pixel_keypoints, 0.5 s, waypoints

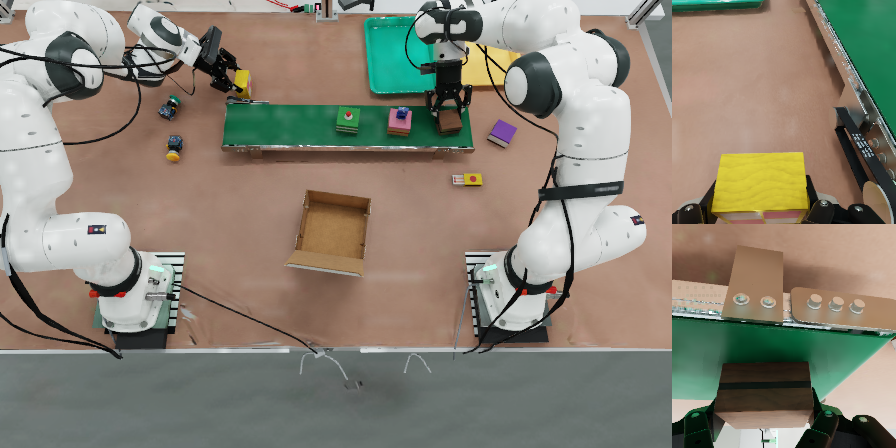R 349 -324 1207, 12 89 44, 99 -16 6, 67. L -317 -477 1299, 70 29 65, -7 94 -33, 67. Camera 1124, 1 -33 -95

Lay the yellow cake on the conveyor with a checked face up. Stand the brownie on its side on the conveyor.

R612285500600347500623343500 L374259499404303501407276497
